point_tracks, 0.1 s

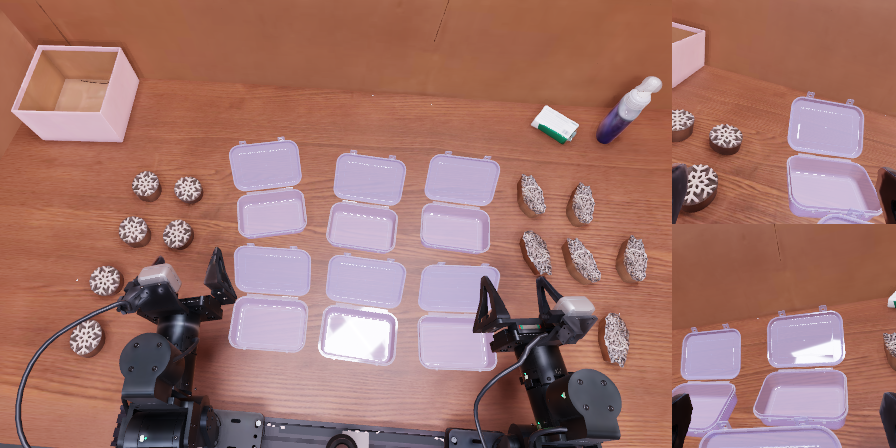R 269 94 632, -10 -86 50, 97 3 23, 91. L -227 58 648, -5 -85 52, 98 -15 -15, 91. Camera 803, 1 -41 -91
0: (542.6, 369.2, 0.571)
1: (482.2, 287.0, 0.619)
2: (546.8, 286.5, 0.644)
10: (177.2, 338.8, 0.586)
11: (222.4, 256.4, 0.640)
12: (155.9, 266.2, 0.657)

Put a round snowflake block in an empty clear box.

10: (172.8, 333.7, 0.582)
11: (217.4, 251.9, 0.636)
12: (155.5, 261.0, 0.654)
